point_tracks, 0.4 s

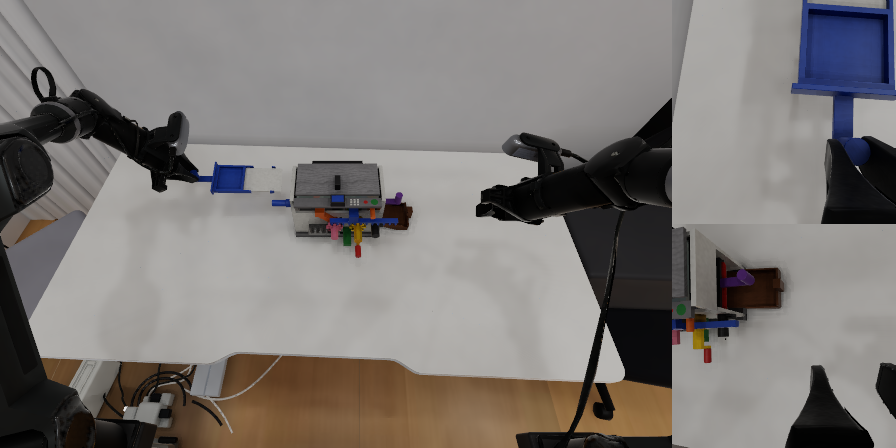R 280 -23 587, -25 16 96, 96 14 23, 39. L -318 -110 727, 45 33 83, 10 91 -41, 16. Camera 684, 0 -54 -84
0: (551.9, 194.9, 0.472)
1: (478.8, 208.8, 0.580)
2: (506.9, 213.8, 0.593)
10: (141.0, 145.7, 0.627)
11: (191.4, 181.1, 0.720)
12: (192.7, 167.5, 0.735)

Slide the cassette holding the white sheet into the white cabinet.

0: (552.0, 194.9, 0.472)
1: (479.0, 208.7, 0.580)
2: (506.9, 213.7, 0.593)
10: (149.7, 161.9, 0.658)
11: (198.0, 194.1, 0.746)
12: (199.1, 186.9, 0.756)
